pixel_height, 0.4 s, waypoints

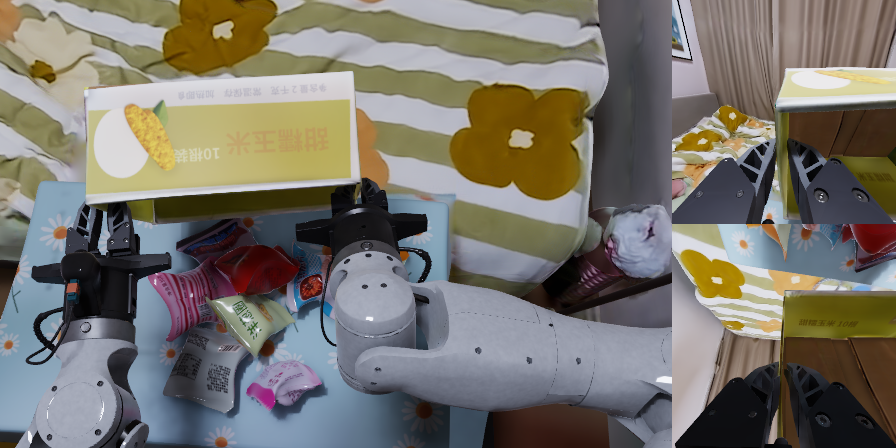R 25 736 320, -5 55 83, -100 0 -6, 8. L -269 698 286, -10 9 99, 100 0 10, 9. Camera 1037, 0 94 34, 100 0 0

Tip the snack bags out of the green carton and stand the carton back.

R353143313486506500492 L098140359488504501491
